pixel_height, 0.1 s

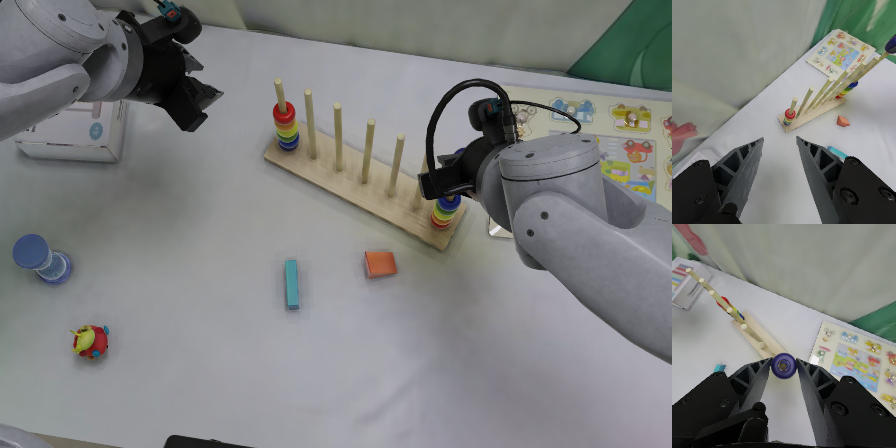R 140 853 325, -13 87 48, 97 0 26, 28. L -144 832 402, 41 86 30, 59 0 -81, 38. Camera 1092, 0 96 28, 100 0 0

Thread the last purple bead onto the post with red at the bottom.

R463161231500500500472 L203084260500500500501
